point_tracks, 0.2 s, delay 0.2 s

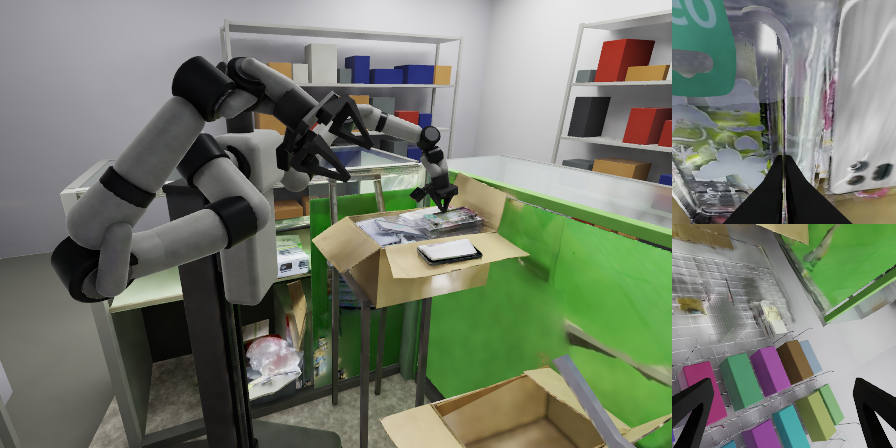R 29 -101 545, 78 62 11, 43 -65 63, 89. L 370 -50 1227, 24 86 45, -32 -37 87, 2. Base. Camera 492, 0 -94 -34
0: (292.5, 106.7, 0.531)
1: (340.0, 178.3, 0.510)
2: (368.1, 139.9, 0.579)
10: (439.8, 177.6, 1.173)
11: (441.9, 208.5, 1.237)
12: (445.6, 210.6, 1.218)
base: (0.000, 0.000, 0.000)

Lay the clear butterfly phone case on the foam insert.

10: (438.5, 177.6, 1.173)
11: (444.6, 206.8, 1.239)
12: (448.1, 208.7, 1.221)
